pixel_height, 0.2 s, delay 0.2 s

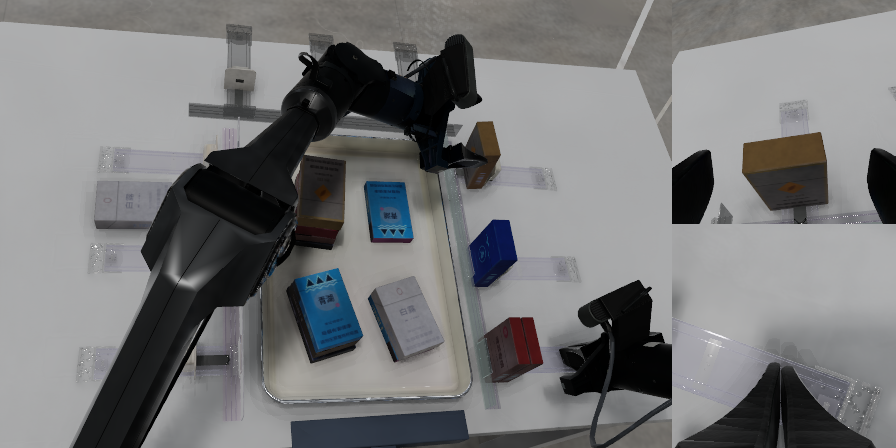R 459 702 221, -15 92 35, 90 -2 43, 0. L 309 602 479, 91 40 11, 5 16 -99, 81. Camera 719, 19 87 46, 98 -21 0

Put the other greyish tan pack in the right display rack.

R571364012496499501500 L469124140531509529496
